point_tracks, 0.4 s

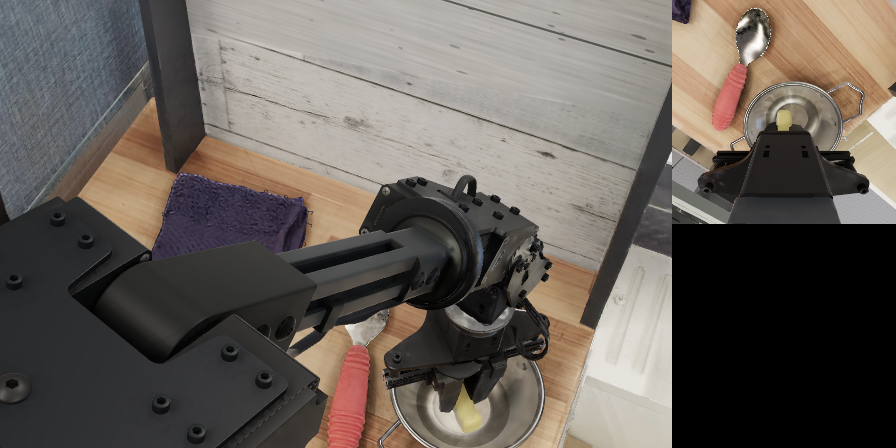R 77 101 617, -2 62 79, 96 -22 20, 13. Camera 600, 0 -59 -81
0: (485.6, 275.4, 0.523)
1: (433.9, 392.1, 0.614)
2: (482.6, 378.9, 0.621)

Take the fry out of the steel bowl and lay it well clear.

0: (393.7, 251.9, 0.510)
1: (367.9, 365.8, 0.605)
2: (400.2, 363.3, 0.606)
